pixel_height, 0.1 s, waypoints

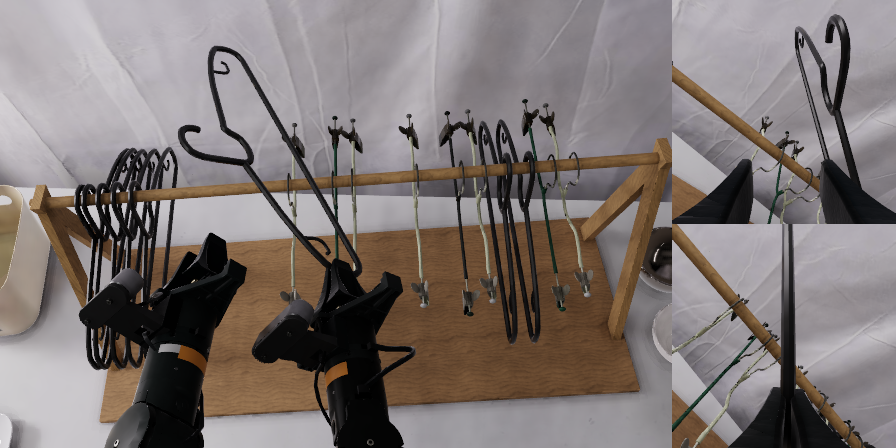R -48 655 373, -12 16 98, 64 -75 20, 4. L -193 612 378, 4 18 98, 72 -68 10, 36. Camera 1075, -6 83 56, 100 8 0

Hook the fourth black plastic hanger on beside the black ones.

R338274420499500501496 L211258464503501499501
